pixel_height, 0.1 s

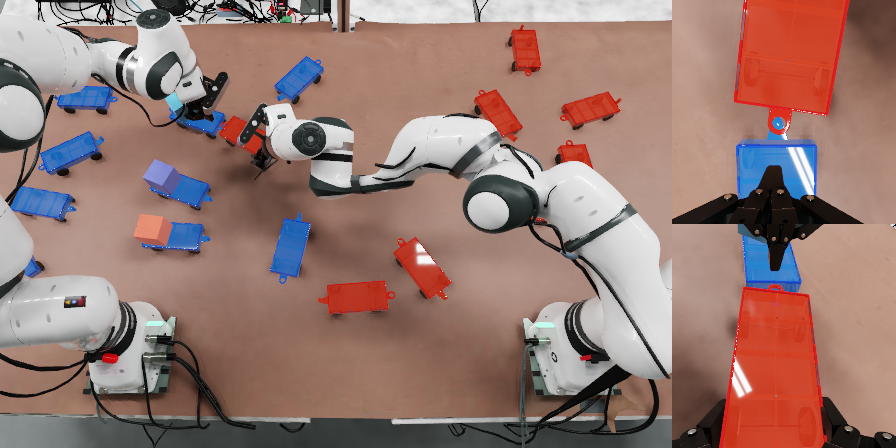R -222 991 601, -46 77 45, 50 -19 84, 76. L -381 982 691, 1 100 0, -39 1 -92, 0. Camera 1041, -1 94 34, 100 1 0

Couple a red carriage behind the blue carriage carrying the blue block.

R263145047500501499460 L209119049499499501501
